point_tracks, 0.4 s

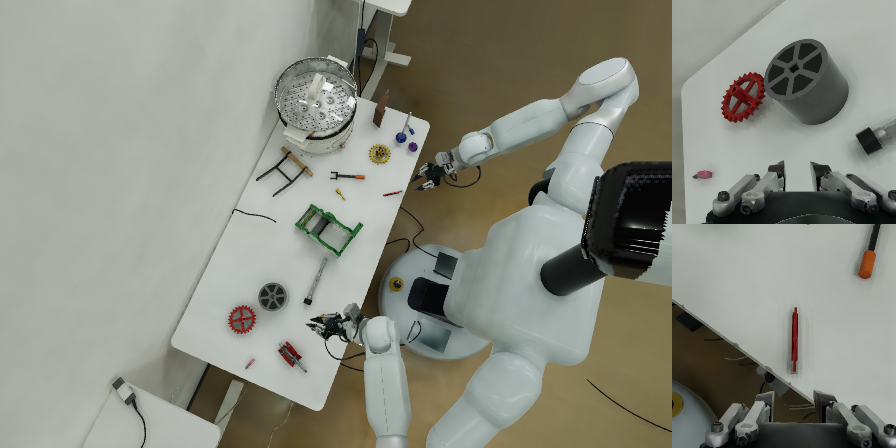R 301 -147 1350, -48 31 82, -22 -95 23, 37. L -86 329 1168, -72 8 69, 57 -49 65, 23. Camera 1336, 0 -23 -97
0: (436.4, 172.4, 1.251)
1: (416.1, 192.6, 1.343)
2: (412.2, 179.1, 1.356)
10: (336.1, 327.4, 1.086)
11: (314.1, 318.5, 1.182)
12: (306.1, 327.2, 1.154)

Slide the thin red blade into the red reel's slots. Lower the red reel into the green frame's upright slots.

0: (436.4, 172.5, 1.251)
1: (416.1, 192.7, 1.343)
2: (412.2, 179.1, 1.356)
10: (337.5, 331.4, 1.121)
11: (312.7, 332.9, 1.203)
12: (307.5, 342.4, 1.169)
